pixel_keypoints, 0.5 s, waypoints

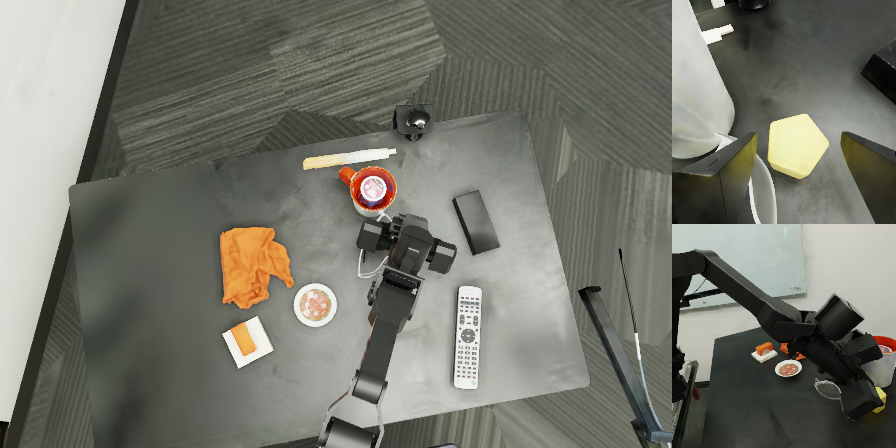R 150 6 1180, 22 -54 81, 95 29 -6, 55. Camera 1211, -1 -17 -99

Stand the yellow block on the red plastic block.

R566556503558496502590510503
